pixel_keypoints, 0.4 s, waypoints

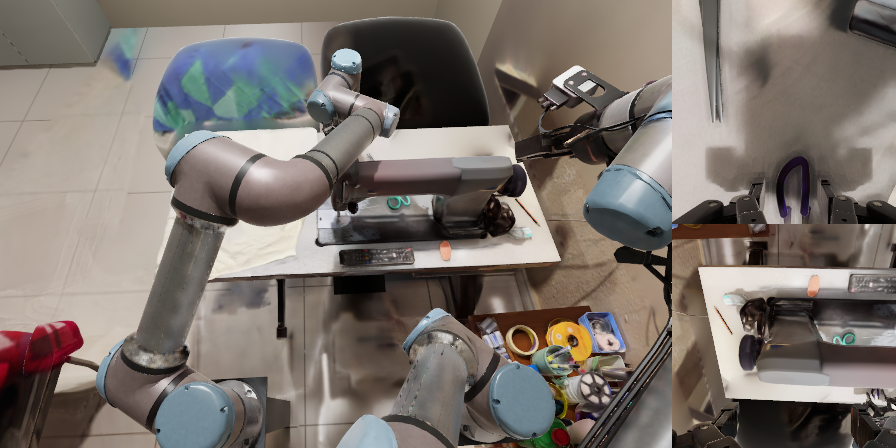R 357 -121 592, -1 -2 100, -100 6 -1, 88. L 25 -262 1134, -1 47 88, -93 32 -18, 46. Camera 889, 0 -48 -88

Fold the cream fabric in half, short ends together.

L492319441484368446501360446
